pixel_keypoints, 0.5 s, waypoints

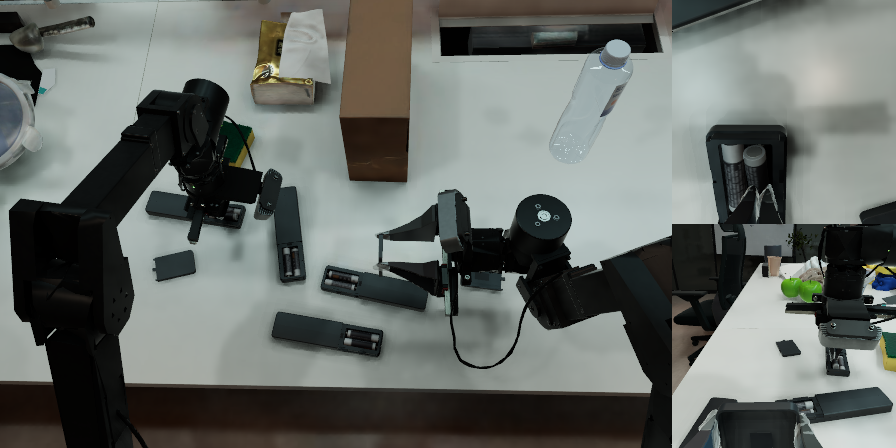R 66 34 800, -100 0 8, 4 -89 45, 37. L -175 -19 948, 5 44 89, -19 88 -43, 0. Camera 864, -6 -43 -90

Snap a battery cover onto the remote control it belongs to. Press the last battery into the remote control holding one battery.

R648541500552565503552516497 L363417491384488492388471492
